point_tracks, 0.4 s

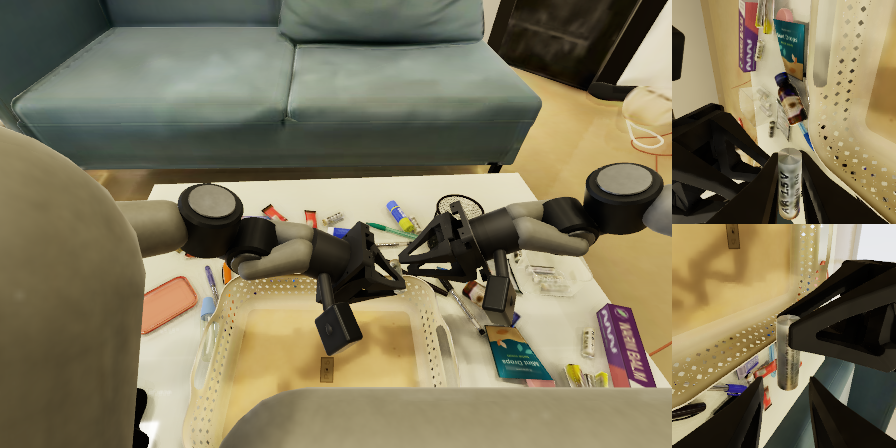R 104 54 460, -85 36 38, -53 -58 -62, 29. L 78 81 443, 84 38 38, -54 59 60, 14. Base. Camera 521, 1 -69 -72
0: (501.3, 232.2, 0.414)
1: (417.8, 271.3, 0.475)
2: (404.2, 253.3, 0.445)
10: (316.3, 254.1, 0.397)
11: (386.2, 290.9, 0.453)
12: (402.5, 278.7, 0.433)
base: (0.000, 0.000, 0.000)

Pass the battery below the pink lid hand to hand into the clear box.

0: (483.7, 238.6, 0.422)
1: (400.4, 272.5, 0.475)
2: (393.1, 263.7, 0.460)
10: (316.4, 254.1, 0.397)
11: (389.5, 288.6, 0.449)
12: (399.1, 281.4, 0.437)
